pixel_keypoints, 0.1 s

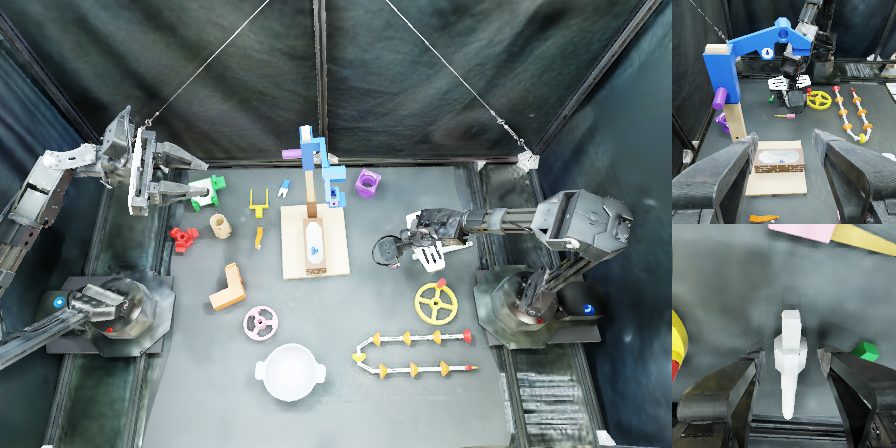R 236 76 1101, 18 36 91, -26 -88 40, 40. L -240 -81 752, 96 6 28, 8 89 -45, 42. Camera 1043, 2 -43 -90

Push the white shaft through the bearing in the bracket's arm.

R591520500593557501586530499 L292422500365456498367408502
